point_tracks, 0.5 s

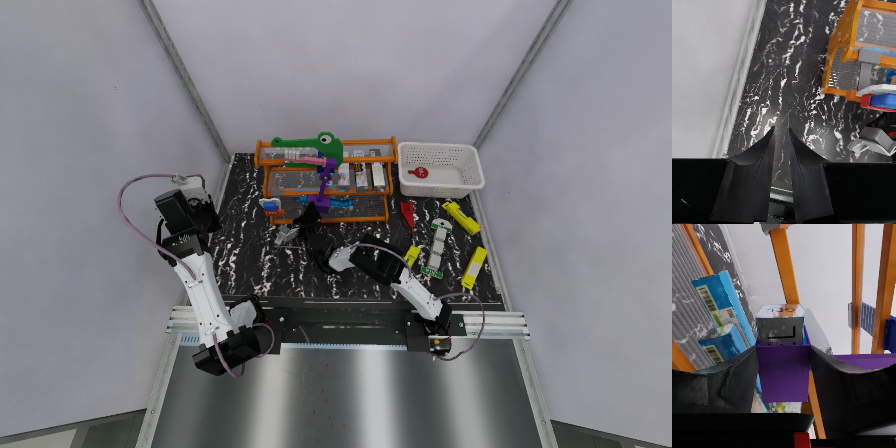R -98 -60 1000, -34 -87 37, 20 -45 -87, 53. L -367 -23 794, -16 -42 89, 98 -18 9, 15. Camera 975, -1 -49 -87
0: (320.3, 236.1, 0.956)
1: (309.2, 212.8, 1.032)
2: (311.3, 203.1, 0.968)
10: (201.9, 234.8, 0.687)
11: (219.6, 215.4, 0.796)
12: (207.9, 217.5, 0.793)

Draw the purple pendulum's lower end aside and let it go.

0: (313.9, 236.0, 0.949)
1: (302.1, 211.4, 1.016)
2: (305.8, 203.1, 0.964)
10: (201.9, 234.8, 0.687)
11: (219.6, 215.4, 0.796)
12: (208.0, 217.4, 0.793)
